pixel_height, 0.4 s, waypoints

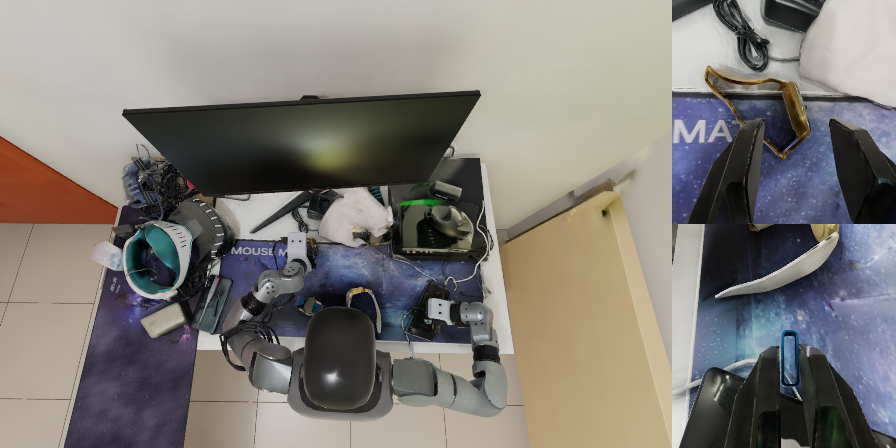R 233 946 61, -80 60 8, 13 4 99, 9. L -72 926 236, 17 74 65, 98 -16 -7, 37. Camera 1013, 1 95 32, 100 -1 0

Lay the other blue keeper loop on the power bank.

R430321049503488489491 L308249087499500501501
